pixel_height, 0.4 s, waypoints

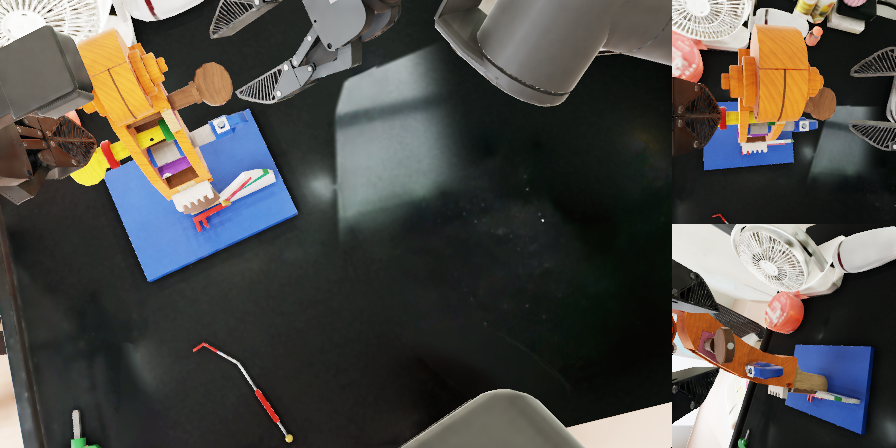R -83 632 258, -72 68 -14, 41 25 -88, 50. L -224 630 183, 25 93 26, 39 14 -91, 1. Camera 928, 0 98 18, 100 0 0

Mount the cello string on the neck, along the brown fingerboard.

R245061301500500500501 L075198304498517507521
